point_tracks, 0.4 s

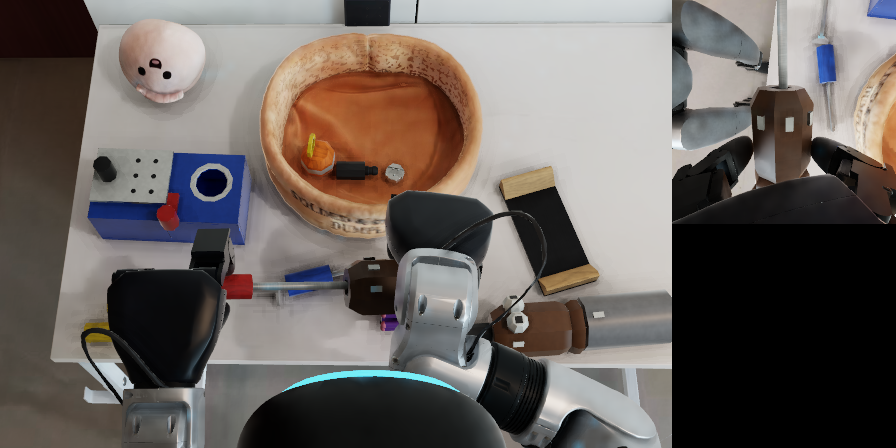R 61 51 793, -17 53 83, -11 -85 52, 49, tips -17 55 129, -18 113 126, -50 44 58. L -100 54 757, 19 -16 97, 18 -96 -20, 21, tips 8 69 122, 10 97 128, 46 41 54. Camera 849, -3 -40 -92
0: (439.9, 208.2, 0.693)
1: (410.2, 315.9, 0.776)
2: (398.6, 247.9, 0.811)
3: (-0.017, 0.055, 0.129)
4: (-0.018, 0.113, 0.126)
5: (-0.050, 0.044, 0.058)
10: (164.6, 325.4, 0.641)
11: (221.8, 264.0, 0.753)
12: (214.5, 309.9, 0.761)
13: (0.008, 0.069, 0.122)
14: (0.010, 0.097, 0.128)
15: (0.046, 0.041, 0.054)

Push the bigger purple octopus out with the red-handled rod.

0: (510.0, 195.2, 0.681)
1: (467.9, 272.6, 0.781)
2: (464.2, 250.3, 0.791)
3: (-0.017, 0.055, 0.128)
10: (135.5, 306.1, 0.637)
11: (203.2, 269.9, 0.752)
12: (199.4, 300.0, 0.755)
14: (0.010, 0.098, 0.129)
